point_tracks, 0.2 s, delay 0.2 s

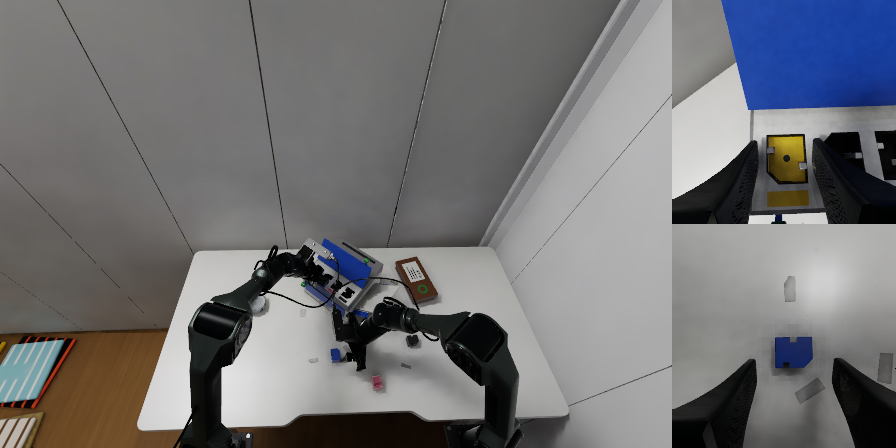R 18 377 915, -51 63 58, -15 -73 67, 58. L -65 146 1010, 39 15 91, 78 47 -41, 39. Camera 985, 2 -67 -74
0: (364.8, 332.8, 0.845)
1: (344.3, 363.4, 0.889)
2: (340.0, 337.2, 0.941)
10: (298.4, 267.5, 0.901)
11: (323.3, 273.0, 0.998)
12: (309.8, 263.6, 1.022)

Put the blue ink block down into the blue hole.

0: (359.4, 337.4, 0.866)
1: (339.8, 366.9, 0.911)
2: (335.7, 341.1, 0.962)
10: (298.4, 267.5, 0.901)
11: (323.5, 273.2, 0.998)
12: (309.7, 263.5, 1.023)
